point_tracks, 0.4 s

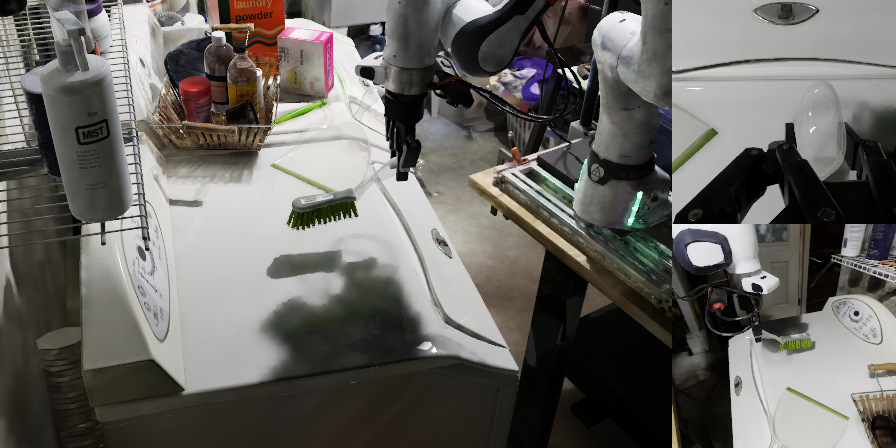R 114 -99 1420, -3 80 60, 22 59 -78, 39. Camera 920, 0 -80 -60
0: (404.4, 109.8, 1.349)
1: (394.5, 160.5, 1.443)
2: (403.8, 178.0, 1.397)

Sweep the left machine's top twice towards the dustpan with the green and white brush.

0: (393.2, 133.0, 1.290)
1: (387.0, 190.3, 1.369)
2: (390.1, 196.8, 1.354)
